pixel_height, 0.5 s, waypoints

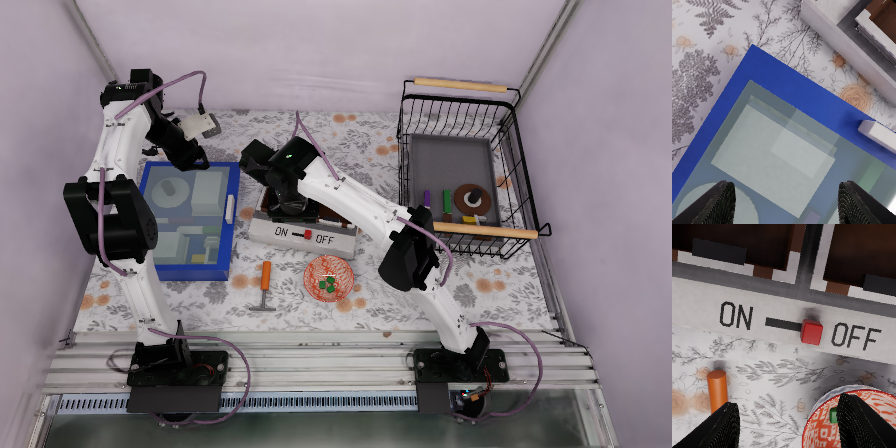R -58 769 457, 0 98 19, 100 -1 1, 42. L -288 754 604, 34 91 24, 55 2 -84, 47. Camera 937, 3 87 50, 100 -4 0

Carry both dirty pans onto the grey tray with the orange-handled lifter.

R277243122497502499501 L200158181499500499499
